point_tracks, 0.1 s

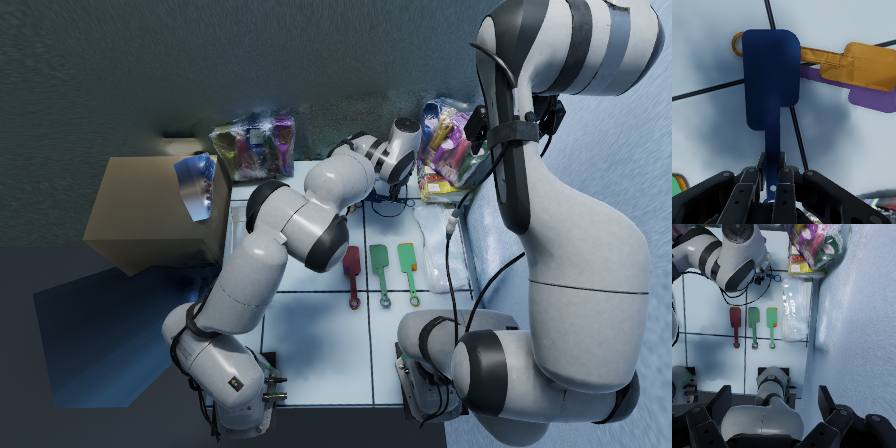R 299 -135 719, 1 48 88, 100 -7 3, 90. L 194 -88 1327, 1 49 87, 23 -85 47, 15. Camera 1183, -1 -48 -88
0: (525.7, 101.3, 0.614)
1: (469.0, 152.5, 0.717)
2: (527.7, 148.8, 0.720)
10: (397.5, 177.0, 1.222)
11: (394.0, 193.8, 1.335)
12: (392.3, 202.3, 1.319)

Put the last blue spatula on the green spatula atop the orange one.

0: (525.6, 101.3, 0.614)
1: (468.9, 152.5, 0.717)
2: (527.6, 148.9, 0.720)
10: (396.8, 176.9, 1.219)
11: (392.6, 195.4, 1.328)
12: (391.7, 200.3, 1.319)
